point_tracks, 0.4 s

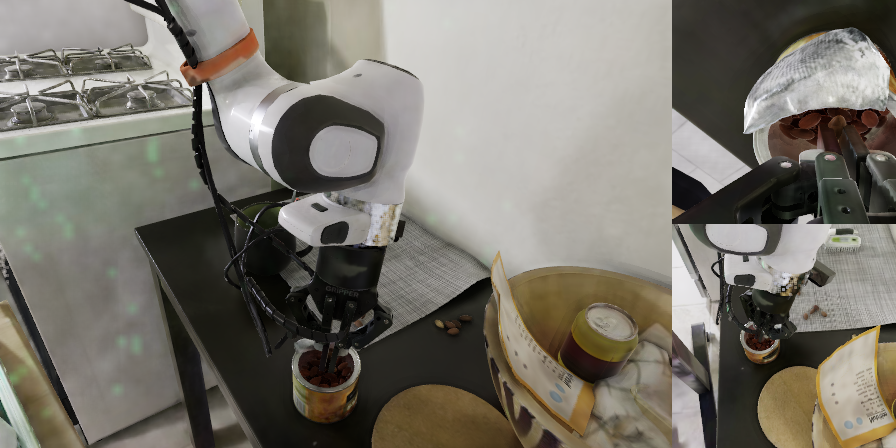R -9 168 545, -19 93 31, 97 22 -7, 8. Camera 500, 5 -84 -53
0: (347.5, 272.3, 0.508)
1: (317.9, 356.7, 0.546)
2: (339.8, 362.1, 0.544)

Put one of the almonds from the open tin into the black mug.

0: (323.8, 194.4, 0.509)
1: (303.7, 285.7, 0.548)
2: (319.6, 286.6, 0.551)
